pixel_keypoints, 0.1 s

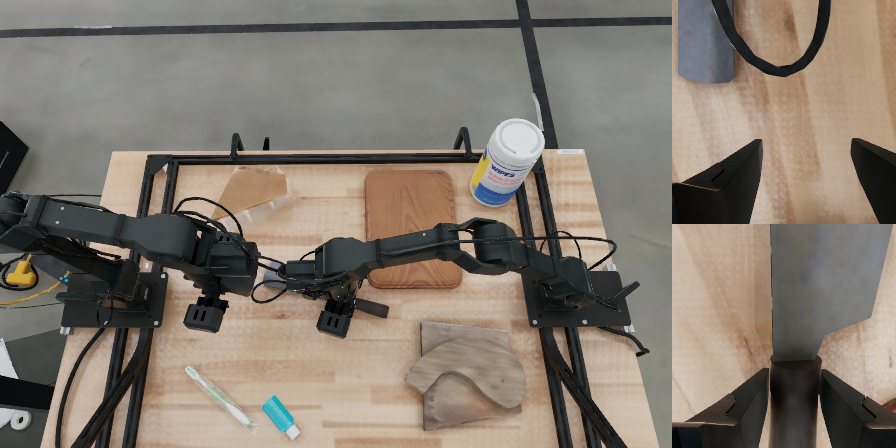R 23 167 1021, 6 43 90, 30 -87 39, 26. L -212 135 921, 14 46 88, -19 88 -43, 47. Camera 1024, -2 -43 -90

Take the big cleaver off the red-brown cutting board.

R507590502508622507510610497 L370568500388629499398577502
